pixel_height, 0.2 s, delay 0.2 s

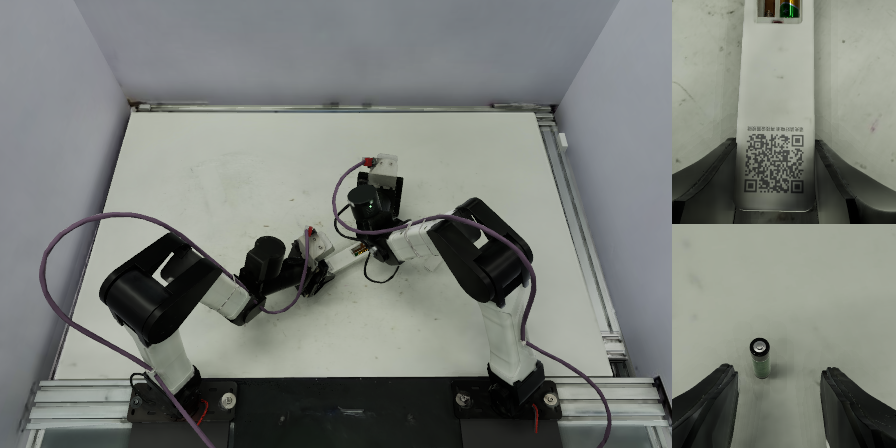R 100 895 622, 20 27 94, 98 -3 -20, 39. L -27 927 433, 77 41 49, 54 -1 -84, 36. Camera 945, 0 86 51, 100 1 0

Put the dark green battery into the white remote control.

R377184043501498502499 L326268019500500500464
